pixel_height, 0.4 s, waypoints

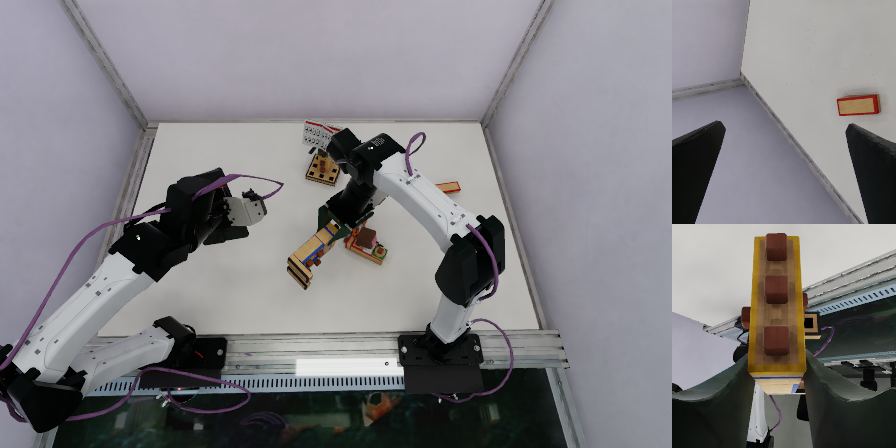R -5 722 372, -32 94 -13, 70 14 -70, 31. L -259 682 430, 13 55 82, 25 78 -57, 87. Camera 928, 2 88 48, 100 -2 0

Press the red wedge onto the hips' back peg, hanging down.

R328234206500500500469 L201204185447479478501
